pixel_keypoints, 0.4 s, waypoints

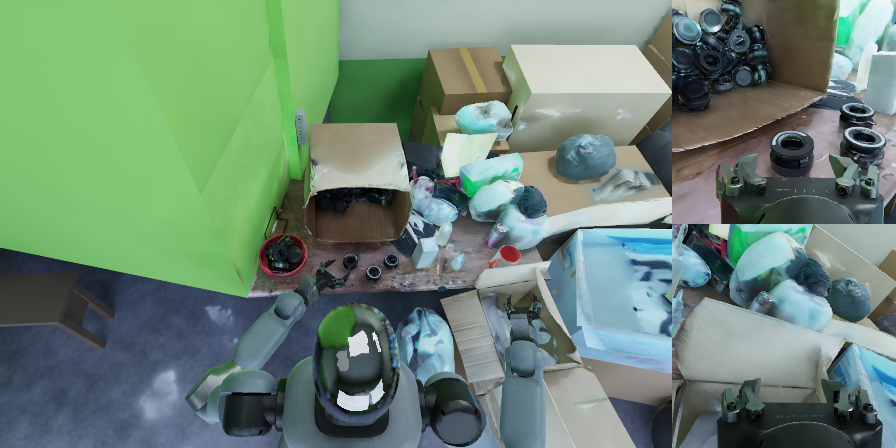R 636 244 1296, 37 -44 81, 86 -17 -49, 66. L 25 166 1476, 60 -37 71, 76 54 -37, 79. Camera 1369, 0 -57 -83

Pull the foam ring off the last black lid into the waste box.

R675639500654607501683596503 L493581530522571527501549530
